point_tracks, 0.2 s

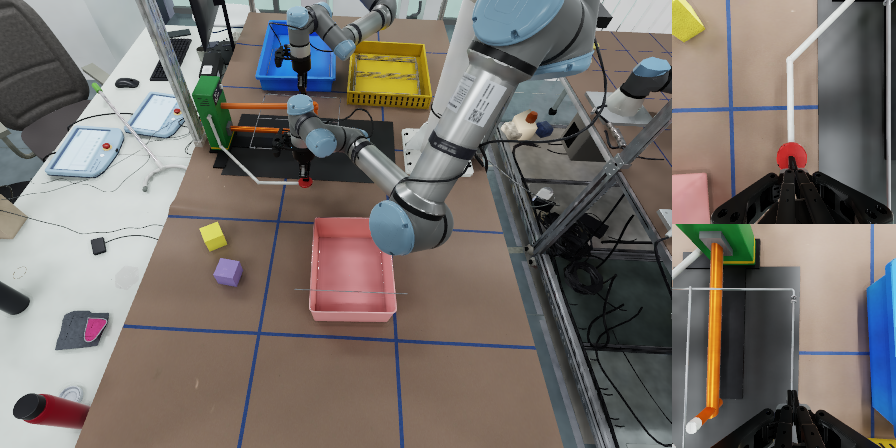R -135 -544 1441, -1 58 81, 6 -81 58, 4. L -108 -164 1239, -2 57 82, 6 -82 57, 0. Camera 1007, 2 -58 -82
0: (301.6, 66.7, 1.344)
1: (303.5, 95.8, 1.434)
2: (304.1, 92.4, 1.448)
10: (304.1, 153.7, 1.141)
11: (306.3, 176.4, 1.245)
12: (305.7, 180.5, 1.234)

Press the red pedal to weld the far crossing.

0: (280.1, 64.9, 1.343)
1: (283.3, 93.8, 1.434)
2: (284.0, 91.0, 1.446)
10: (304.2, 153.6, 1.142)
11: (306.3, 176.2, 1.246)
12: (305.7, 180.4, 1.234)
